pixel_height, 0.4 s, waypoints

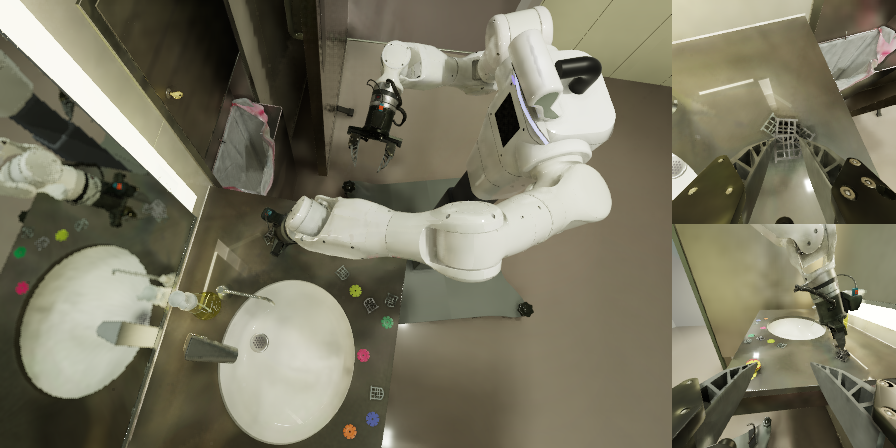R 82 929 464, -26 26 -93, -96 0 27, 58. L -154 1030 310, -38 90 21, 45 -2 89, 33. Camera 1071, 0 95 31, 100 0 0

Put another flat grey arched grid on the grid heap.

R367166142500500500501 L276232032499504500495
